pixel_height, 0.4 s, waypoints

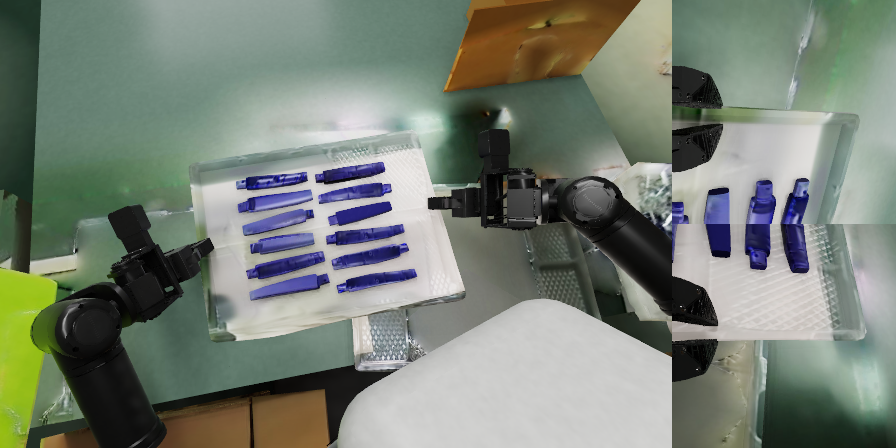R 225 780 351, -31 87 38, 95 26 17, 12. L -293 780 251, 5 81 58, 93 -25 26, 14. Camera 859, 0 93 36, 100 0 0

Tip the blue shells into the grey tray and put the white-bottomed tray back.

R465191089503502505488 L252222089505509495486
